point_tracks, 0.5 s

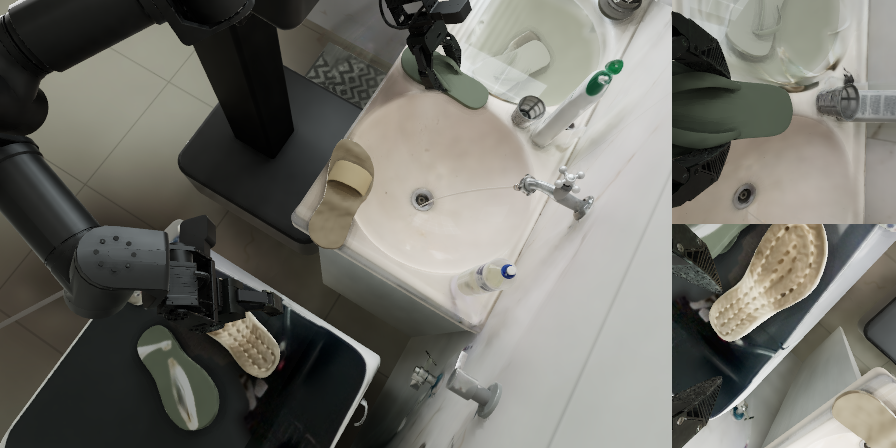R -152 180 824, 24 41 88, 96 -26 -14, 95. L 285 -352 1126, 54 57 61, -55 80 -26, 72. Camera 996, 1 -26 -96
0: (222.5, 306.8, 0.719)
1: (223.9, 330.0, 0.832)
2: (282.4, 315.5, 0.816)
10: (430.5, 43.3, 1.053)
11: (441.6, 96.1, 1.114)
12: (459.4, 69.6, 1.138)

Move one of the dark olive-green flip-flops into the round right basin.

0: (200.9, 327.1, 0.731)
1: (210.6, 359.0, 0.834)
2: (257.4, 316.7, 0.843)
10: (429.7, 43.2, 1.053)
11: (441.8, 94.3, 1.117)
12: (457.5, 70.8, 1.138)
